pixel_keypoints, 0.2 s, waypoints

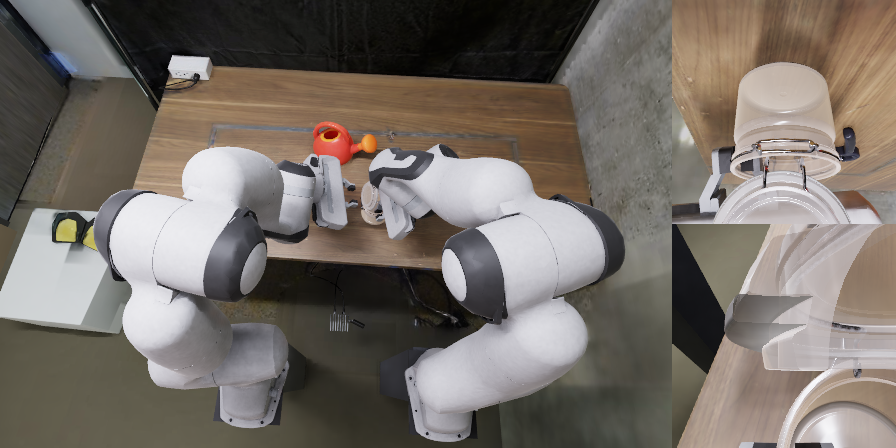R 121 -27 1073, -49 46 74, -14 -88 45, 6. L 44 -78 1031, 86 10 49, -11 -92 38, 34. Camera 1100, 0 -38 -92

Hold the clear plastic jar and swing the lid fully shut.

R568460524543495525542487521 L474468570509463567511494564
